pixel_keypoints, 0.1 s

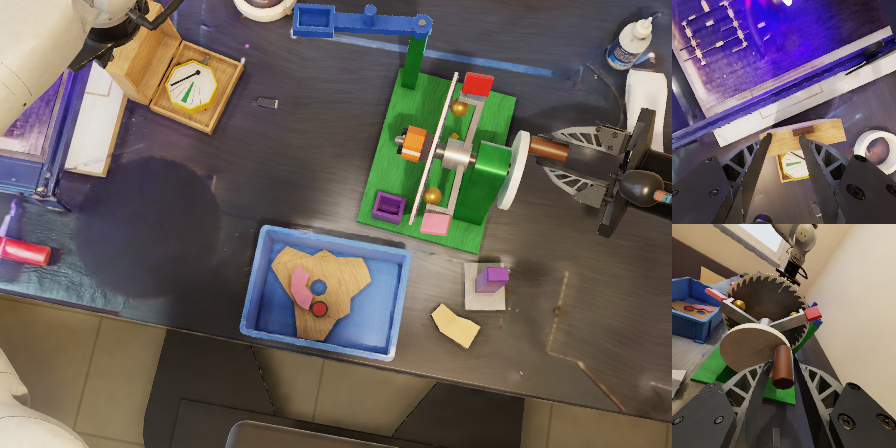R 245 -88 956, -84 -34 42, 24 -93 -29, 30. L -276 -225 1029, -15 12 98, 56 -81 19, 39. Camera 1068, 0 -23 -97

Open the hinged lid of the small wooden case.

R810436500702415499713360501 L270180499295205500264261498
